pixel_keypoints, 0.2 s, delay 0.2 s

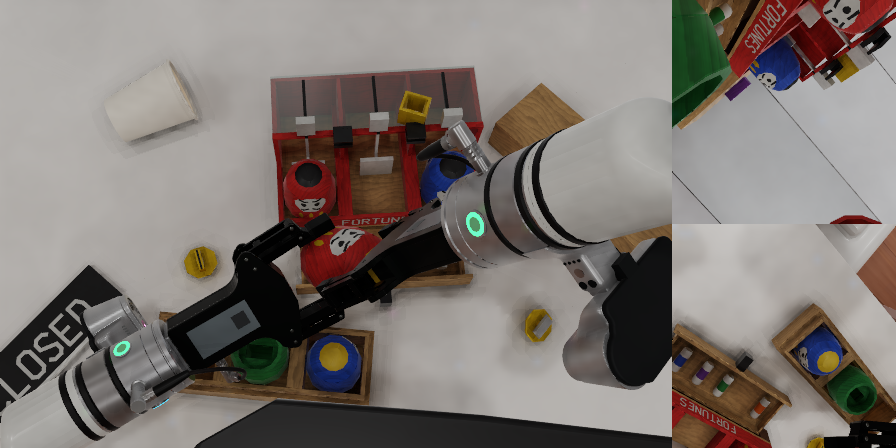R 22 29 562, -43 22 87, -67 57 -47, 63. L -3 28 593, 86 -50 8, -44 -82 -37, 52. Camera 764, 0 -36 -93

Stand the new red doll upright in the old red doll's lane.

R618510506539542483512577527 L362669500488530513505577487
